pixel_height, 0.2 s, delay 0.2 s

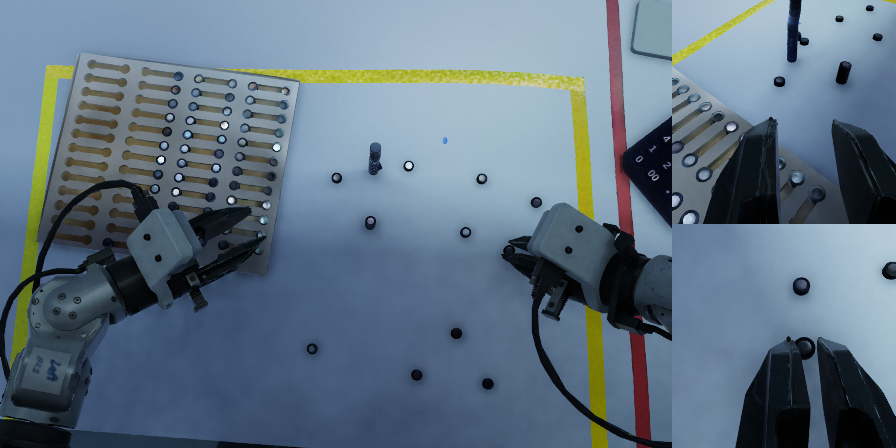R 158 659 97, -64 70 33, 48 2 88, 10. L -99 629 116, 82 32 48, 52 -2 -86, 25. Camera 689, -3 98 19, 100 3 0

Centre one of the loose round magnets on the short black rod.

R498247035502500501490 L219240065498495504499
